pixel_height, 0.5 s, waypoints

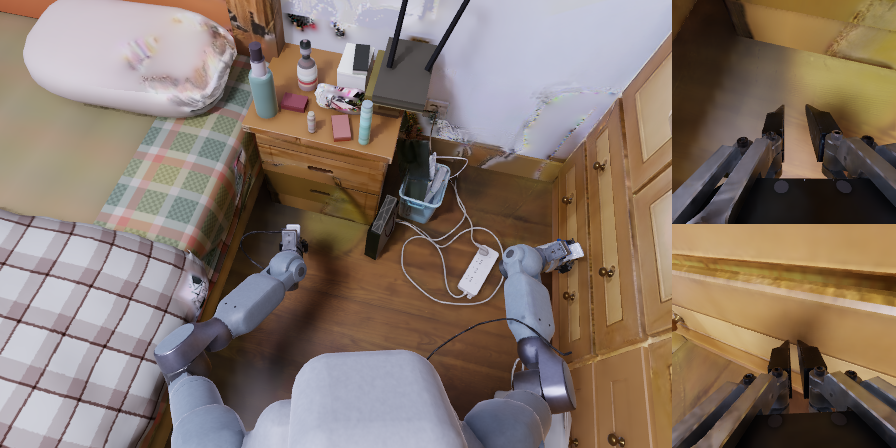R 765 1201 523, 83 49 27, 26 9 -96, 8. L -124 1297 627, 0 74 67, 100 0 1, 20. Camera 1448, 1 88 47, 100 -1 0

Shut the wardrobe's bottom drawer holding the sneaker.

R576256245500500501501 L297238151500500500501
